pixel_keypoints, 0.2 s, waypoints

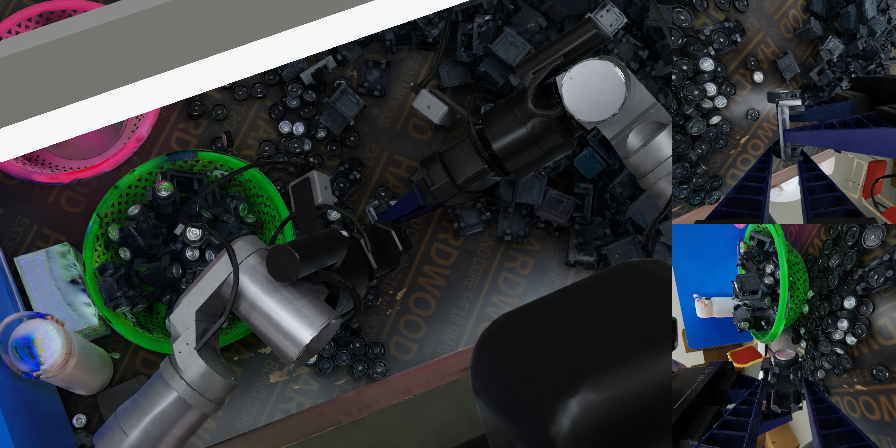R 62 -5 1104, -81 44 40, 43 -3 90, 40. L 67 27 1101, 44 -19 88, 78 -41 -48, 25. Camera 1211, 0 -28 -96

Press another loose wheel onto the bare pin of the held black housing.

R638426500546495511557495490 L514571500577521498537550503
